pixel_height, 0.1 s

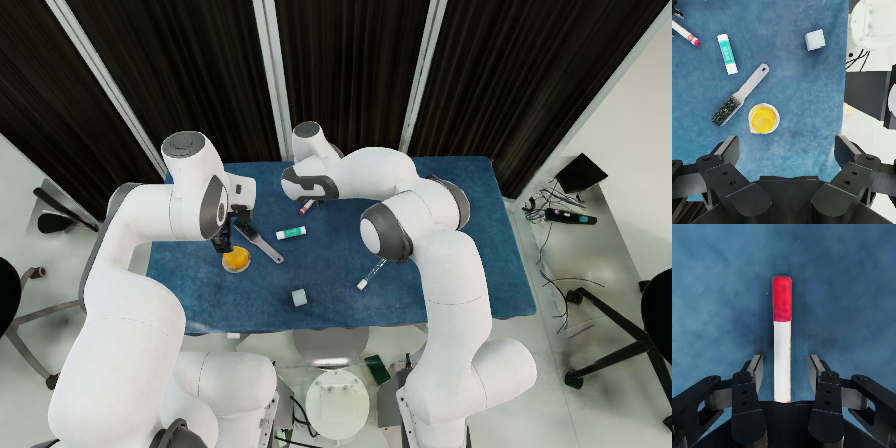R -70 1131 701, 0 100 -2, 80 -2 -60, 41. L -243 836 423, 1 100 2, 2 2 -100, 85. Camera 1160, 1 88 47, 100 -1 0

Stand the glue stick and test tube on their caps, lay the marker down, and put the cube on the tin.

R313197022503501500499
